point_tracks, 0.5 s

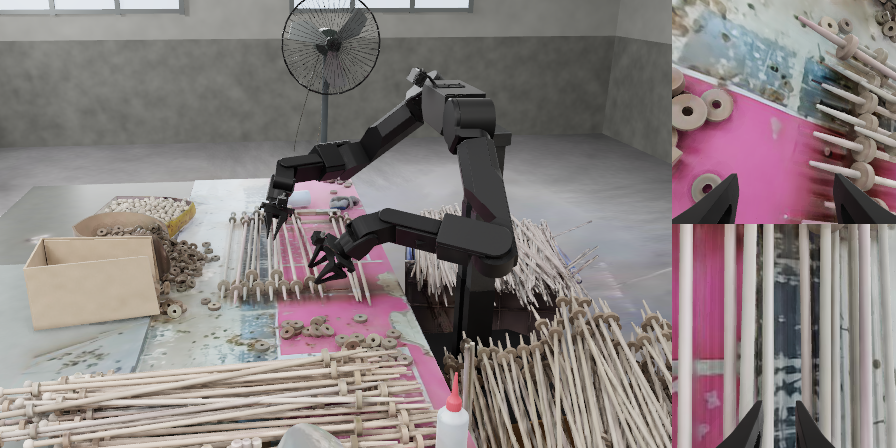R -195 36 2012, -18 96 -22, -96 -22 -18, 17. L -51 122 1669, -73 61 32, -30 -69 66, 52. Camera 811, 0 -94 -34
0: (279.2, 198.0, 2.039)
1: (277.4, 237.2, 2.016)
2: (265.3, 234.5, 2.009)
10: (350.8, 243.9, 1.630)
11: (311.8, 262.2, 1.692)
12: (319.7, 283.5, 1.645)

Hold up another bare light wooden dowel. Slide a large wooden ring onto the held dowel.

0: (302.1, 196.0, 2.056)
1: (304.9, 234.9, 2.035)
2: (290.8, 233.1, 2.028)
10: (371.7, 247.0, 1.647)
11: (332.5, 269.3, 1.699)
12: (341.0, 287.4, 1.646)
